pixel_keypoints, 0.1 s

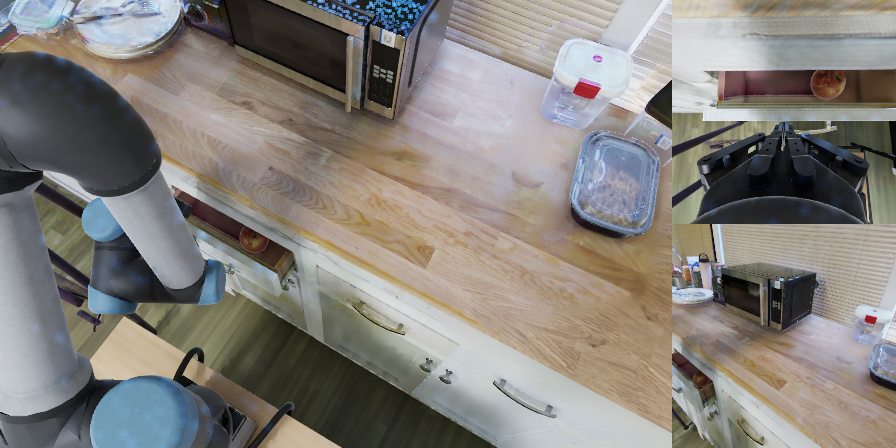R -331 37 1067, 17 17 97, 86 46 -23, 1. Camera 879, 0 -46 -89

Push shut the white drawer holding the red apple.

R327511508354515506360520508
